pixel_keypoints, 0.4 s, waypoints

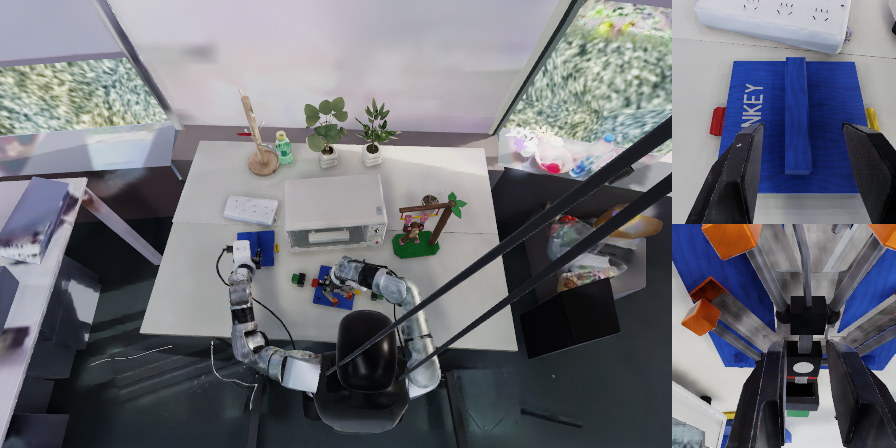R -15 185 1146, -28 39 88, -19 87 -45, 20. L -270 88 1162, -5 -44 90, 100 -7 2, 42. Camera 1137, -1 -47 -88

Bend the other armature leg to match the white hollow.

R506573502496585498494593505 L410572500427540500406542500
